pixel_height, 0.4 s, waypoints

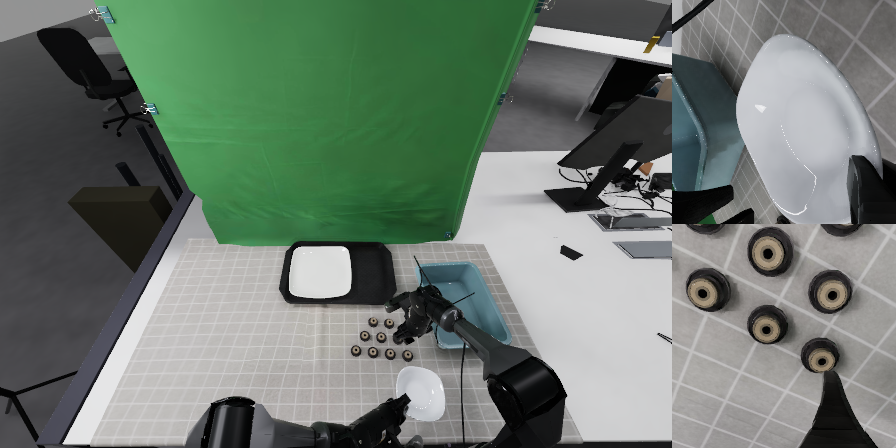R 214 835 335, 2 100 -2, 89 -1 46, 39. L 157 840 155, 63 66 40, -55 75 -37, 3. Camera 923, -1 72 69, 100 2 0

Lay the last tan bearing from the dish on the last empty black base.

R414313145514522507501 L393405095501500500497
